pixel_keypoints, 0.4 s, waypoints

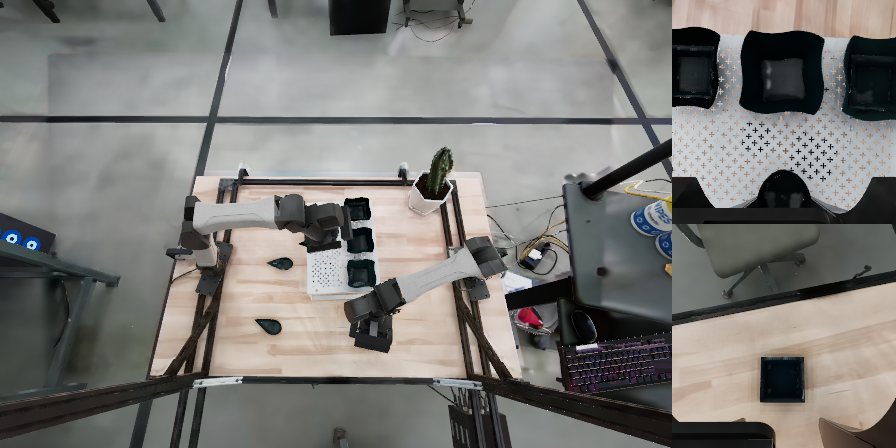R 107 324 915, -10 80 60, -98 -19 8, 71. L -55 57 893, 36 30 88, 9 93 -36, 46. Camera 1051, 0 -39 -92

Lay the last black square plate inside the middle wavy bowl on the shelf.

R538620512546660511516650512 L471508501488537504487513499
